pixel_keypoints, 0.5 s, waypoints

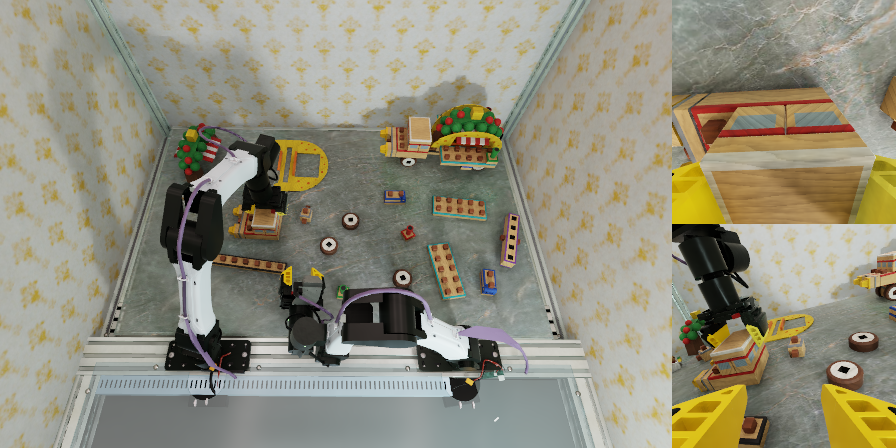R -85 118 910, -4 -87 48, 97 9 24, 50. L -193 -37 1048, 2 50 87, 100 5 -5, 63. Camera 954, 1 -49 -87

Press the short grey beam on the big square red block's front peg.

R465644499450570498481573501 L424444502450483502415480502
